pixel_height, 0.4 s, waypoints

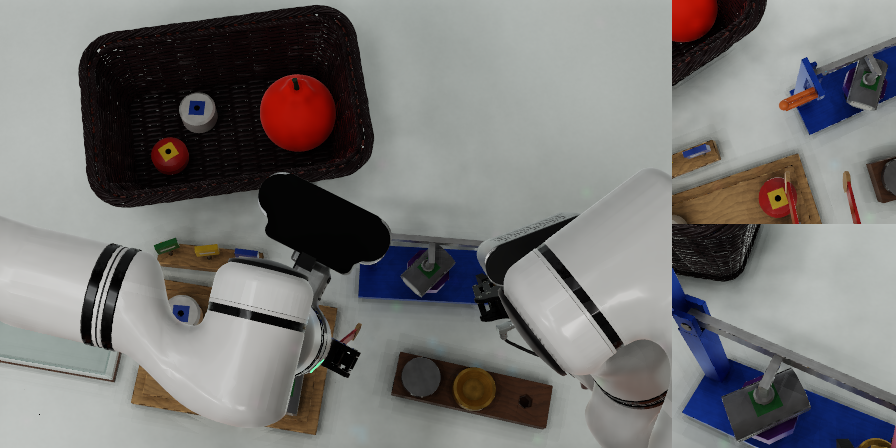R 169 968 236, -18 87 47, 93 0 36, 28. L -20 863 153, 8 98 15, 89 0 -46, 46. Camera 1025, 0 96 29, 100 0 0

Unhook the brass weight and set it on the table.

R504277071500501500472 L313342162500500500499
